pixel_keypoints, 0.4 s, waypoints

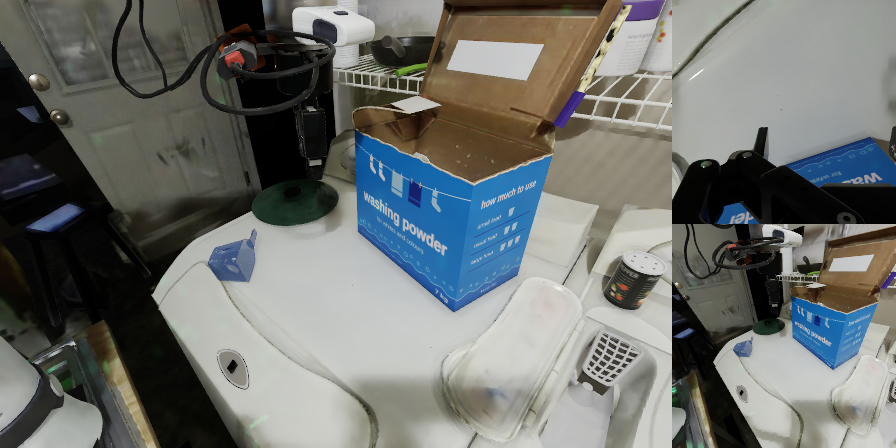R -40 -88 507, 1 82 57, -19 -56 81, 87. Camera 454, -7 -82 -57

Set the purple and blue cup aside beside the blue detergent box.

R389391673401511660411461645
